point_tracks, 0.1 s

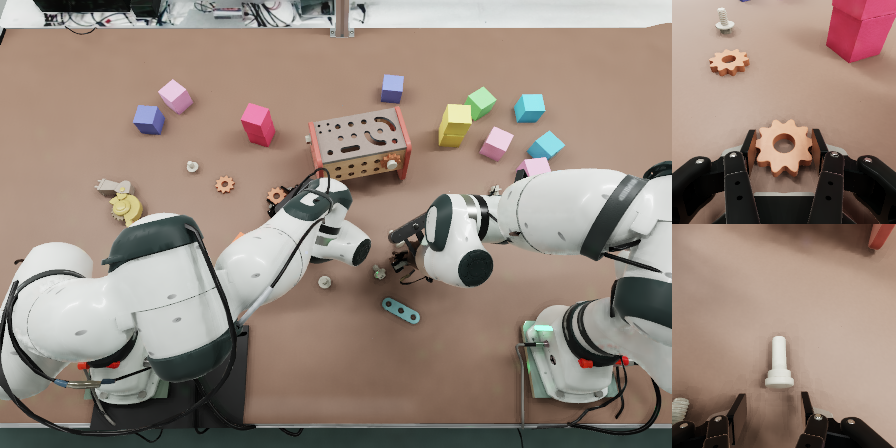R 180 70 1058, -20 -3 98, 85 -50 16, 51. L -165 -78 1125, -64 -41 66, 69 -68 25, 52. Camera 1040, 0 -35 -94
0: (422.9, 255.2, 0.940)
1: (392.9, 257.3, 1.052)
2: (415.0, 243.7, 1.064)
10: (302.0, 212.8, 1.046)
11: (286.4, 188.0, 1.134)
12: (267.9, 204.7, 1.116)

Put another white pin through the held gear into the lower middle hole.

0: (422.0, 251.1, 0.948)
1: (391.8, 253.1, 1.059)
2: (413.6, 240.0, 1.071)
10: (302.0, 212.8, 1.046)
11: (281.2, 192.7, 1.129)
12: (273.2, 199.9, 1.121)
